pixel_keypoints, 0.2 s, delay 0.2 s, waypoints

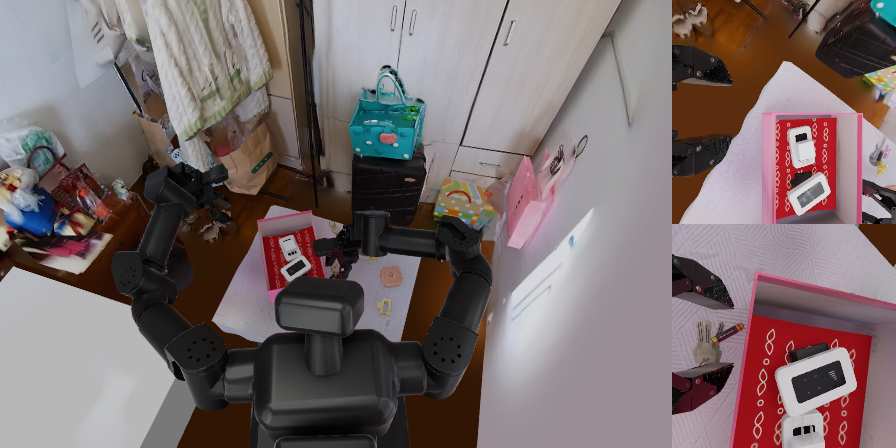R -13 171 1400, -33 60 73, -35 -79 50, 35. L -358 -35 1363, 41 40 82, 22 83 -52, 25. Camera 1304, 1 -54 -84

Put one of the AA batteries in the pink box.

R507548506498584508493568504 L370460500394495498393474502
